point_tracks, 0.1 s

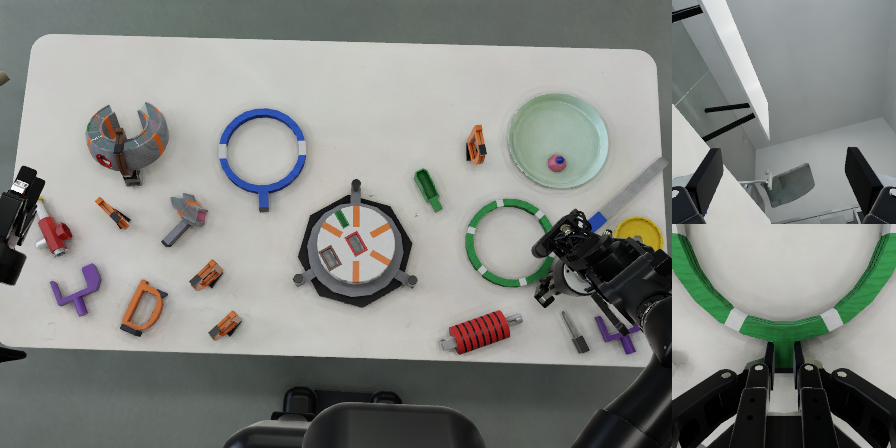R 387 100 1349, -7 14 99, 73 -67 15, 18. L -435 -75 1078, 34 -92 18, 26 -9 -96, 88. Camera 1358, 0 -21 -98
0: (575.0, 274.0, 1.230)
1: (542.5, 286.3, 1.346)
2: (556.9, 272.0, 1.351)
10: (0.3, 249.5, 1.056)
11: (30.2, 166.2, 1.026)
12: (40.1, 178.2, 1.130)

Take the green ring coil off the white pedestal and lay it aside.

0: (575.2, 274.3, 1.228)
1: (546.2, 283.3, 1.345)
2: (553.8, 275.8, 1.348)
10: (0.4, 249.5, 1.056)
11: (30.2, 166.2, 1.025)
12: (40.1, 178.2, 1.129)
